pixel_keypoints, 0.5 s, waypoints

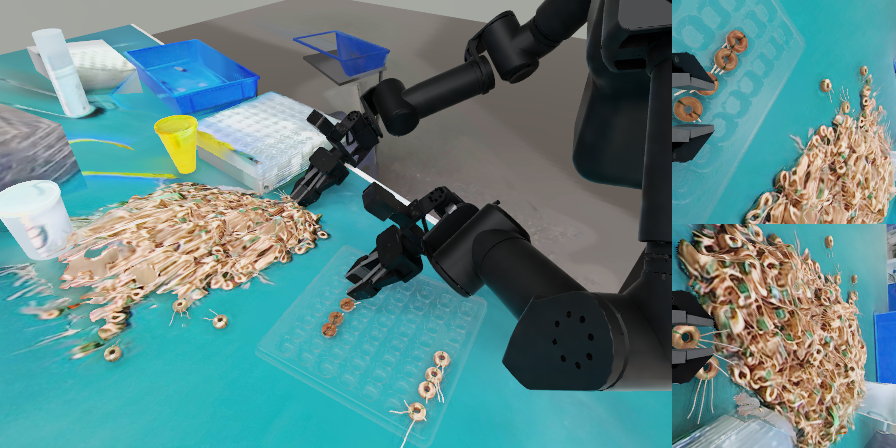R -81 -59 984, -67 75 -1, -58 -51 64, 20. L 36 105 757, -70 58 41, -6 -62 78, 31. Camera 590, 0 -78 -63

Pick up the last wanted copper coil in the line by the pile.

R501396493469460497462450489 L570522480517563489522602485
